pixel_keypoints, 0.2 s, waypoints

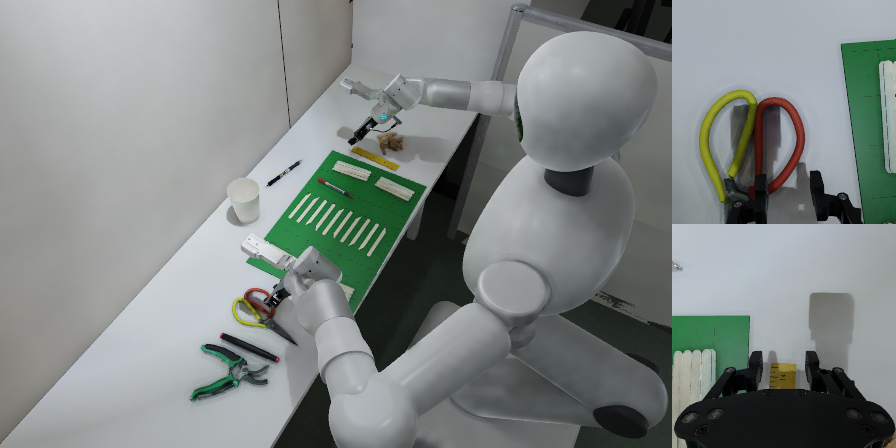R 60 -268 1552, -47 31 83, 48 -70 53, 35. L -150 168 1217, -45 30 84, 49 -71 51, 33. Camera 1131, 0 -60 -80

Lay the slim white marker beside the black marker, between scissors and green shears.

R540342499514379498525360501 L470553528457553528443580527
